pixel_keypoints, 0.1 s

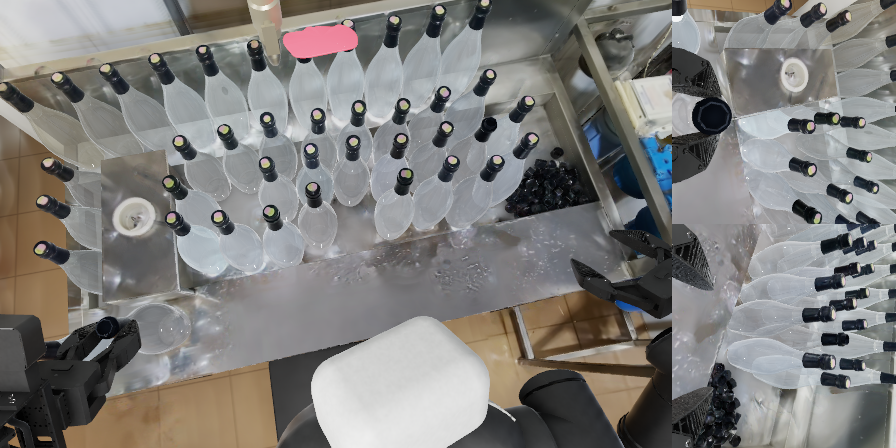R 463 37 768, -44 -47 76, 84 -52 16, 92. L -323 152 620, 0 -34 94, 100 3 1, 31. Camera 944, 0 -29 -96

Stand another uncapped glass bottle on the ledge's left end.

L237739557288660548275660548
